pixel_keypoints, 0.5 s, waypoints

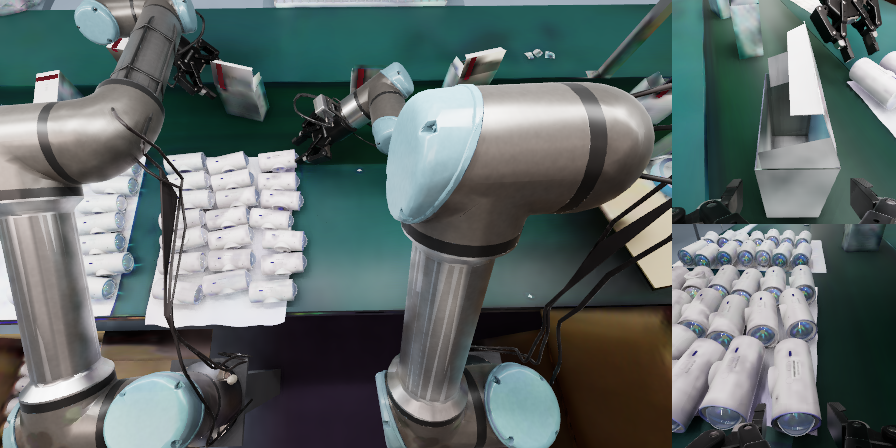R -98 -188 864, -75 37 54, -17 -91 38, 54. L -315 -382 918, 67 45 59, -27 89 -38, 87. Camera 783, 1 -38 -92

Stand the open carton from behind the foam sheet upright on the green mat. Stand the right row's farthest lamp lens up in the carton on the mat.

R490370534458419534456388529 L356256516390319522401289509
